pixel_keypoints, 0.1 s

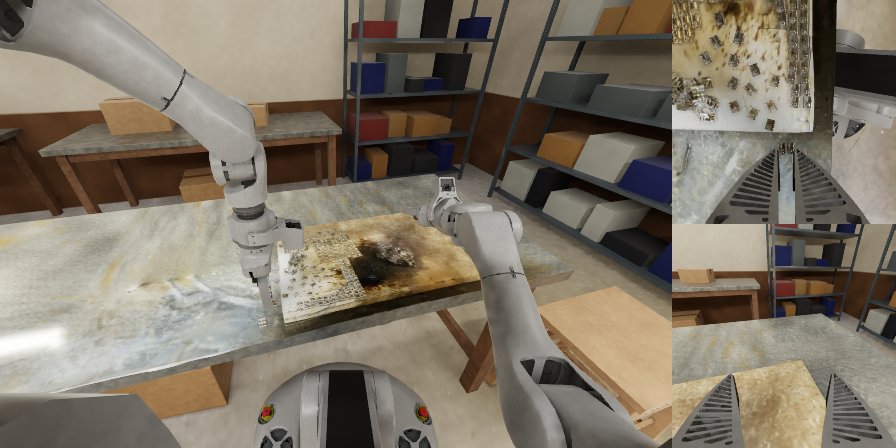R 276 -49 868, 2 -14 99, 100 -1 -2, 119. L -160 179 638, 0 84 54, 26 52 -81, 18. Base. Camera 547, 0 -84 -55

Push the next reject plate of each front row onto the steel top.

R598483500565478500606477500 L421554509430619513429604504 B500500500
